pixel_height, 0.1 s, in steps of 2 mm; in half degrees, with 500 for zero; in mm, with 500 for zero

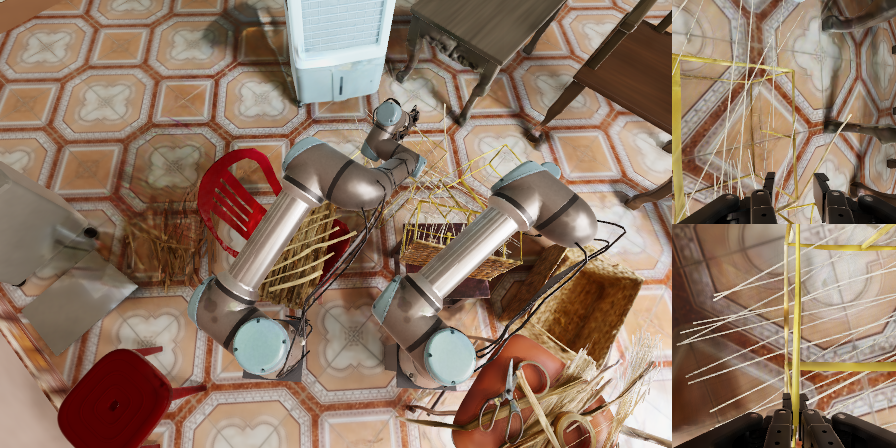R 755 1281 609, 6 100 6, -50 -3 87, 7. L 320 1103 863, 46 79 42, 58 -62 53, 37. Camera 1471, 2 93 38, 100 -2 0

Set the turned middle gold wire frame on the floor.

R508206095500500500493 L399147140475499519499
